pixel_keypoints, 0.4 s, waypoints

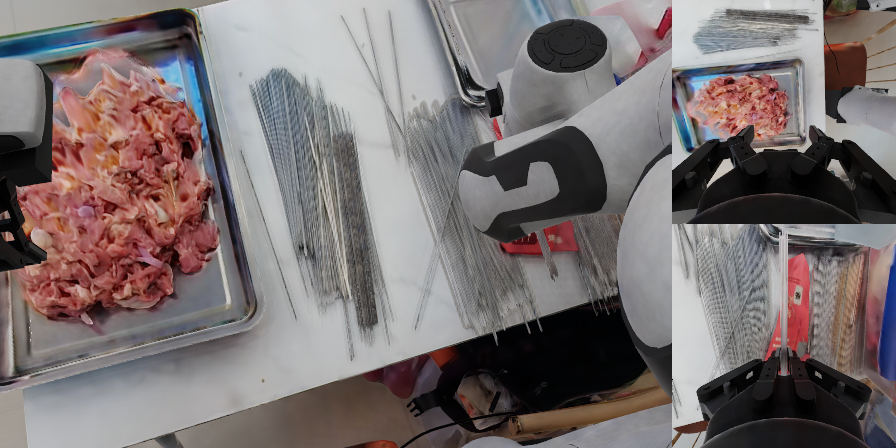R 272 -52 848, 19 34 92, 96 -24 -10, 10. L -294 -11 583, 3 38 93, 16 91 -38, 85. Camera 845, -1 -38 -92

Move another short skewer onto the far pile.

R757400530739456525753449525
